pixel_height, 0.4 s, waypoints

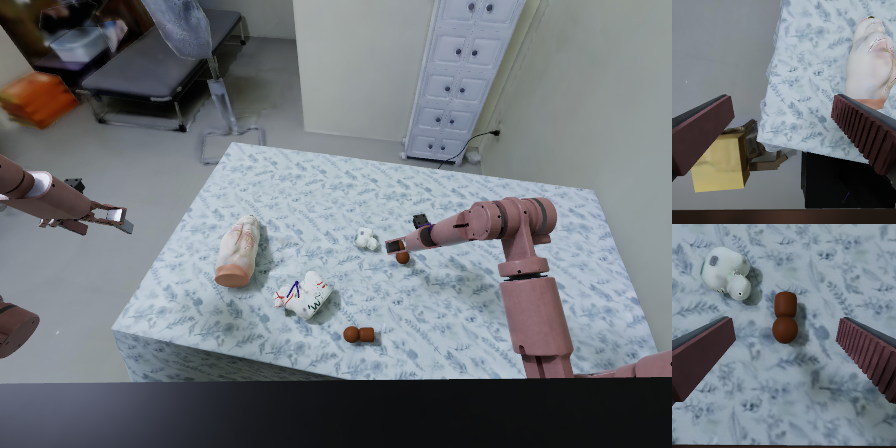R 174 640 439, -11 88 47, 98 0 22, 81. L -446 499 379, 1 95 30, 100 -1 2, 81. Base. Head 0 52. Camera 722, 0 78 62, 100 0 0

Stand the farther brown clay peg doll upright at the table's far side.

R398249024500499500500 L109230223 B500500500 E500499
